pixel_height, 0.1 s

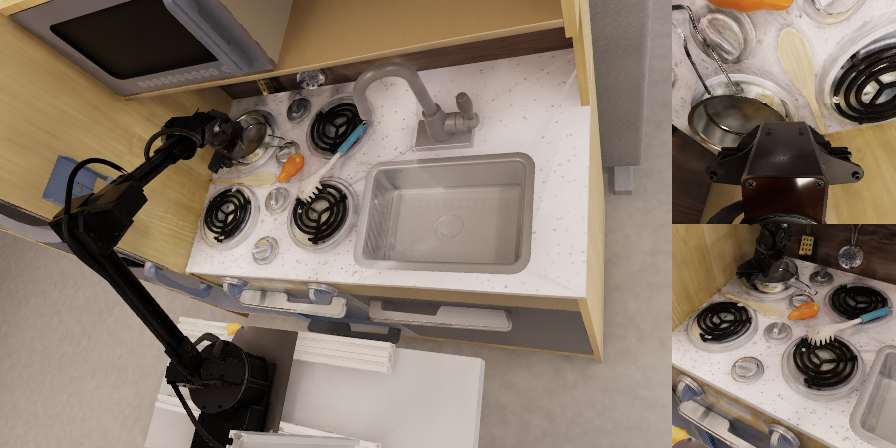R -547 645 511, -39 88 26, -55 1 -83, 31. Camera 767, -42 81 41, 89 46 0

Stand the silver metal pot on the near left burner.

R234158113498499500501
